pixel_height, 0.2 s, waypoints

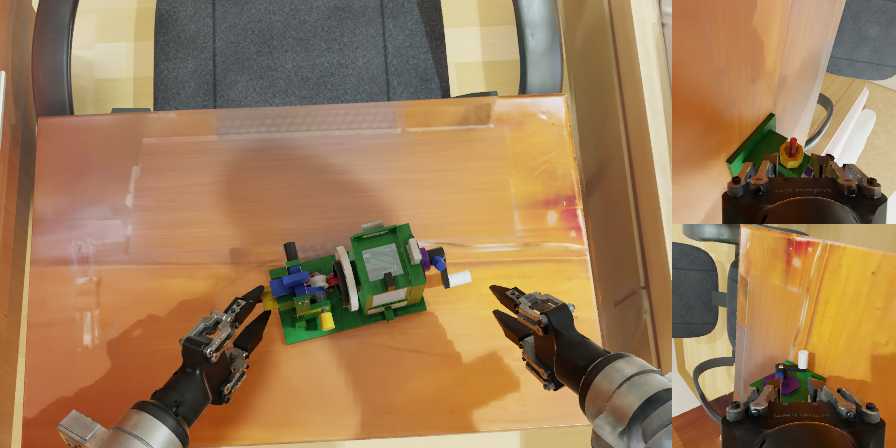R 173 982 231, -42 68 60, 18 71 -69, 29. L -84 1029 239, 51 37 78, -15 -85 51, 37. Camera 1099, 0 95 31, 100 0 0

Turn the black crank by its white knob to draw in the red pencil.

R499302117500500500501 L233340093499499501501
